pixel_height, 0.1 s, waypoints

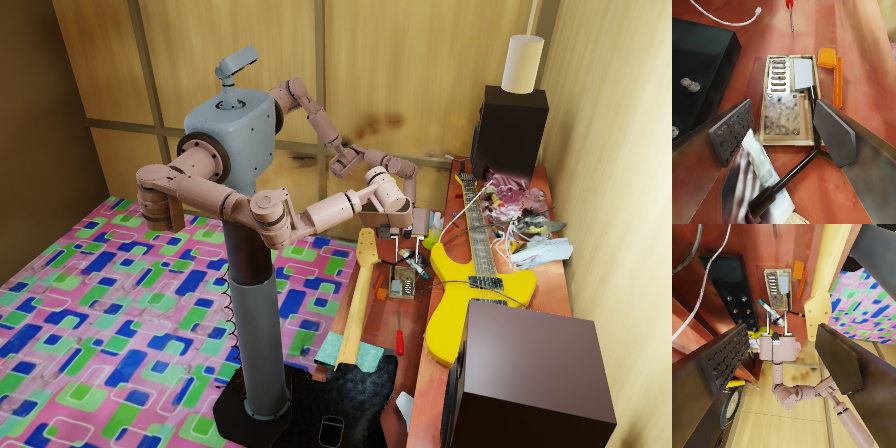R 161 863 1214, 20 85 48, -97 11 21, 62. L 250 1104 1389, -7 73 -68, -99 3 14, 59. Camera 1170, 0 56 83, 100 0 0

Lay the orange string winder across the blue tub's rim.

R390233306500499500499 L407256083501500499499
